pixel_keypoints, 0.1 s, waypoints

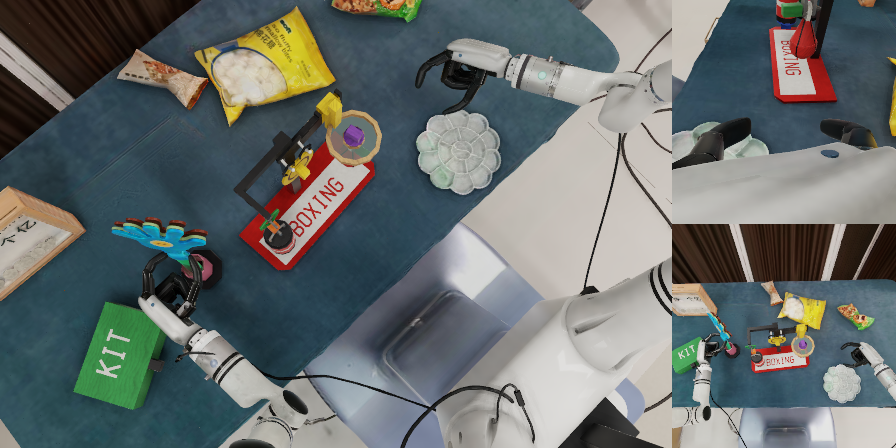R 178 -228 991, -66 66 36, -69 -72 7, 60, tips -1 90 130, -12 142 148, -18 69 92, -34 75 80, -51 77 69. L -258 53 905, 19 -98 4, -98 -19 10, 32, tips -1 96 120, 17 126 146, 20 69 88, 37 74 78, 53 77 69. Camera 1052, 1 -19 -98

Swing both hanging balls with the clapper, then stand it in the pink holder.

R647236500613337499581288500i500499500 L334656510343550509354552512t500500500i500500500
